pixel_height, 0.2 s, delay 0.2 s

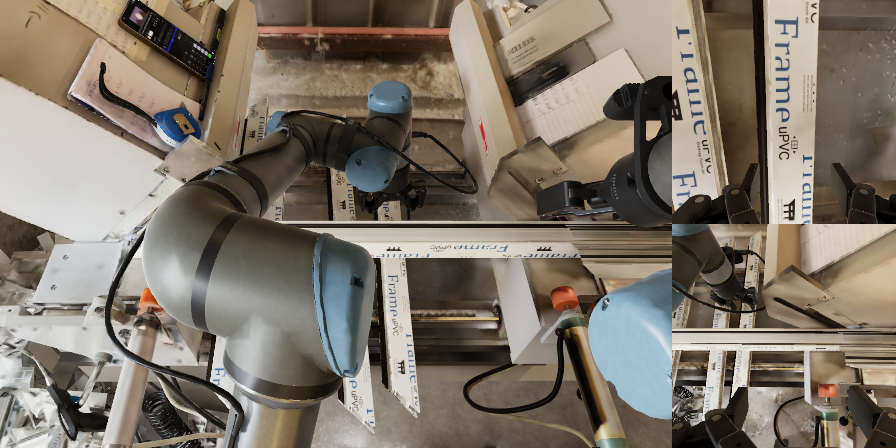R 305 458 368, -3 88 47, 100 1 3, 87. L 136 823 642, 13 99 -3, 99 -13 0, 64. Camera 975, 1 80 60, 100 -2 0

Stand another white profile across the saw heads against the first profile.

R578212518500500500501 L392219145500500500501
